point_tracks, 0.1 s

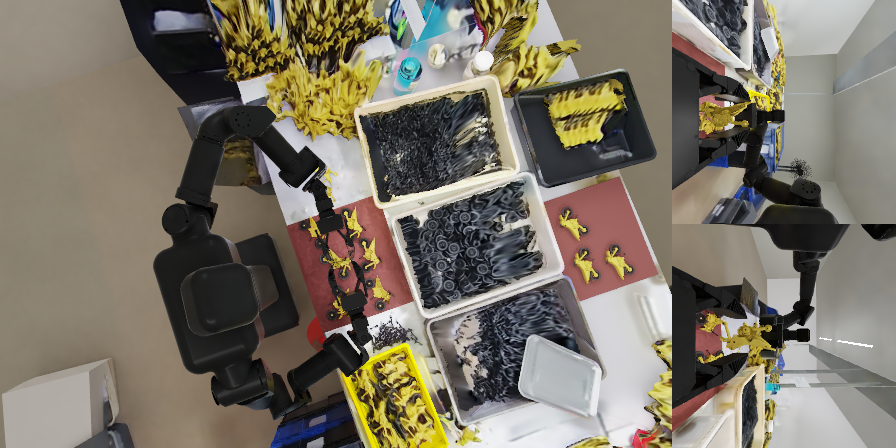R 18 127 1343, -30 -95 -3, 95 -30 4, 61. L 20 115 1297, 32 94 -9, -95 32 -3, 46. Camera 1511, 0 -9 -100
0: (353.1, 300.4, 1.347)
1: (329.7, 268.1, 1.342)
2: (354.0, 260.4, 1.345)
10: (330.2, 224.4, 1.308)
11: (332.4, 265.1, 1.296)
12: (352.8, 258.2, 1.298)

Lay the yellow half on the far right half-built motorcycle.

0: (352.8, 299.4, 1.345)
1: (329.3, 267.1, 1.340)
2: (353.7, 259.4, 1.343)
10: (330.1, 224.4, 1.308)
11: (334.4, 264.4, 1.297)
12: (350.8, 258.8, 1.298)
